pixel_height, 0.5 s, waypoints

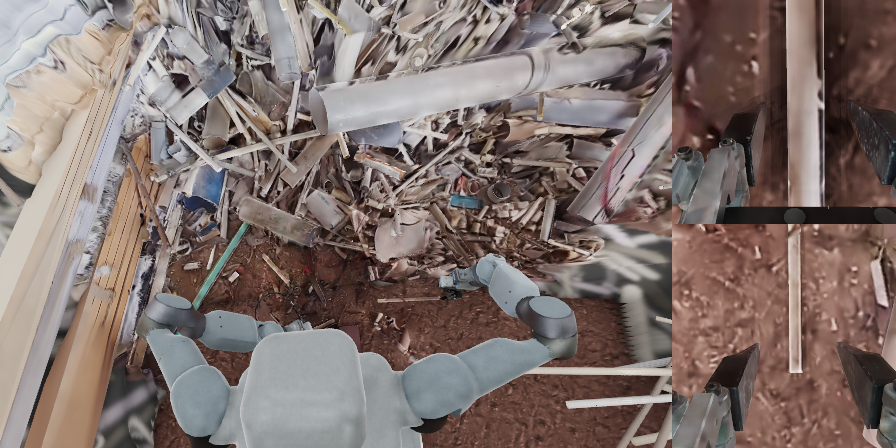R 386 1410 336, -34 94 -2, -5 0 100, 50. L -140 1506 188, 31 94 15, 44 0 -90, 50. Camera 1522, -1 91 41, 100 1 0

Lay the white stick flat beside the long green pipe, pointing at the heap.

R440292115500500500501 L306335016500500500501
